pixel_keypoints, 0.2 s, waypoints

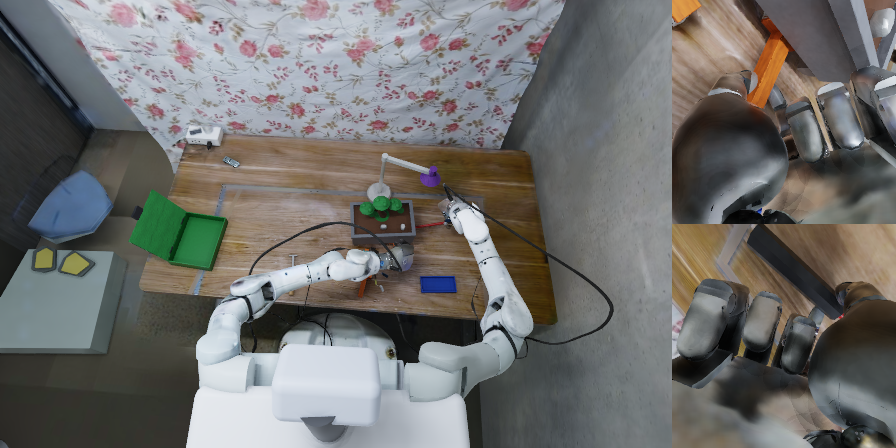R 419 -7 1509, 7 53 84, -4 85 -53, 18, tips 32 -144 243, 32 -172 242, 29 -143 144, 51 -139 138, 63 -148 117. L 225 116 1483, -2 -23 97, 98 -18 -2, 13, tips -40 157 226, -39 181 226, -14 157 133, 6 159 130, 24 168 117. Camera 1392, -1 -46 -89

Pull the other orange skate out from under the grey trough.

R620473507611497503613504510i500500500l500500500 L567563500563547500558548500t500500500i500500500
